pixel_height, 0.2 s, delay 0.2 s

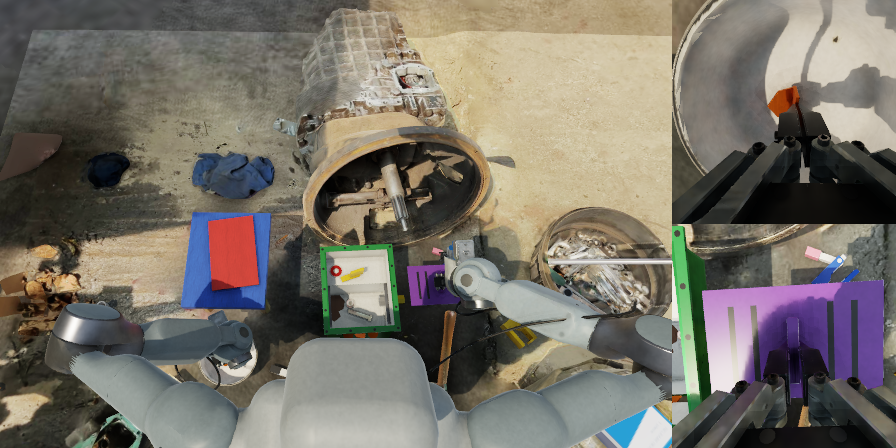R 271 1363 387, -5 97 26, 100 4 6, 8. L -316 1535 214, -21 98 1, 85 18 49, 2. Camera 1583, -1 93 38, 100 1 0

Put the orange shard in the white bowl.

R443282220500500500492 L229359048500500500527
